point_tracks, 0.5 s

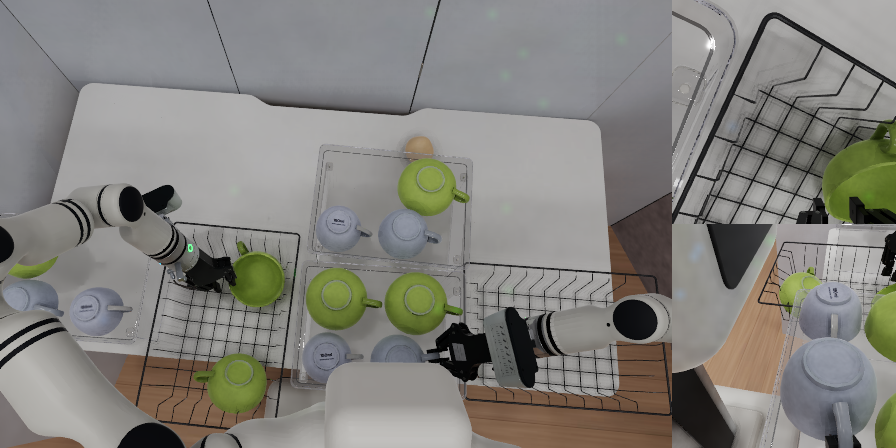R 164 219 835, -65 31 70, -14 -95 29, 10. L -213 112 954, 27 43 86, 91 -41 -8, 26. Camera 1032, 0 -29 -96
0: (498.3, 345.7, 0.752)
1: (437.0, 365.3, 0.831)
2: (433.4, 346.6, 0.840)
10: (190.3, 259.6, 0.850)
11: (234.3, 278.1, 0.952)
12: (212.5, 287.9, 0.956)

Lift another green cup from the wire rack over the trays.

0: (496.1, 346.0, 0.760)
1: (435.0, 362.2, 0.840)
2: (432.6, 349.9, 0.846)
10: (198.0, 265.7, 0.874)
11: (240.3, 283.3, 0.975)
12: (218.5, 293.1, 0.979)
